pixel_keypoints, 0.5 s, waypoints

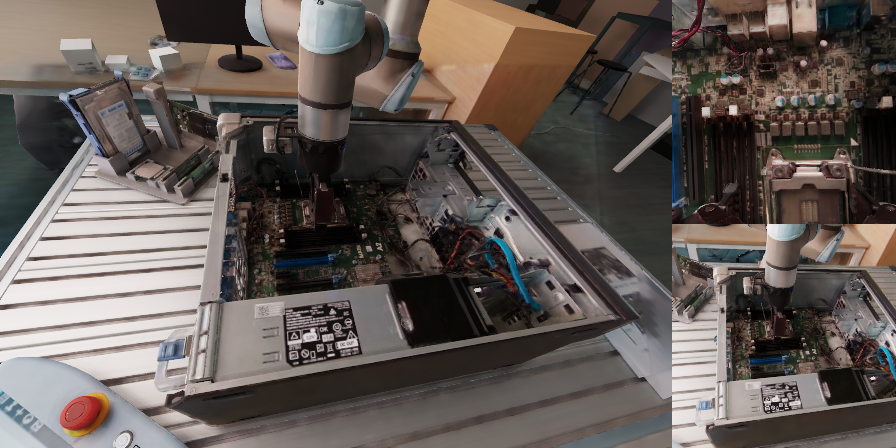R -39 -19 516, -11 72 68, -16 -69 70, 87. Camera 410, 13 -65 -75

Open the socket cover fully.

R485406499483518500477462499
